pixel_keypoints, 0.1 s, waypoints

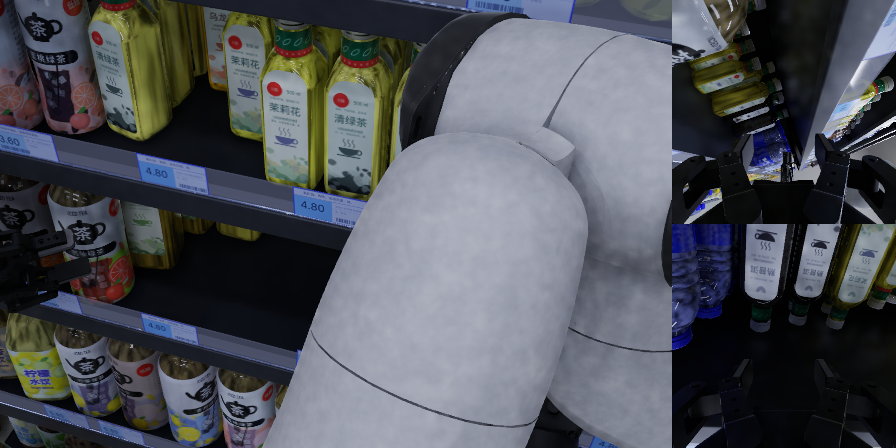R 212 110 844, 20 -85 48, -96 -6 28, 56. L -291 35 909, 95 -28 14, -2 -49 -87, 55. Camera 809, 0 -72 -70

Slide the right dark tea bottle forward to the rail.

R693826498756668495676644496 L139607513226520512252577512
